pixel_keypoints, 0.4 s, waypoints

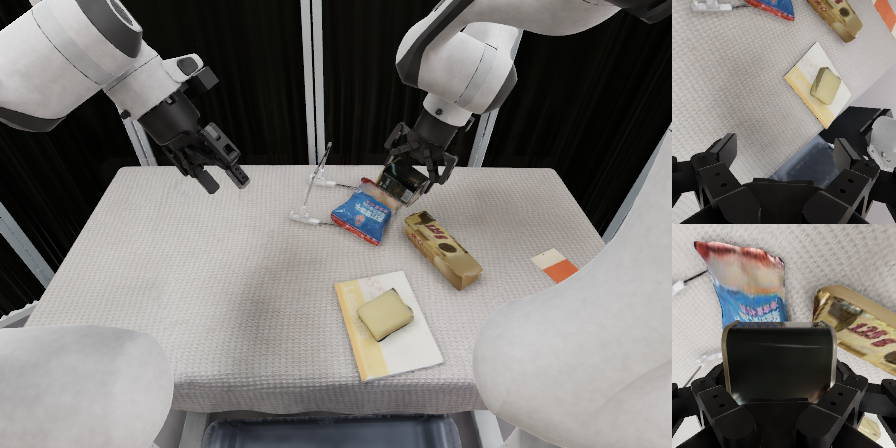R 147 -95 866, -35 72 60, 77 59 -24, 82. L -173 -62 659, 52 71 48, 71 -4 -71, 85. Camera 669, -2 -73 -69

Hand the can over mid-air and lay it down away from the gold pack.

R537405391483447381505490393 L361382569441419584404469545
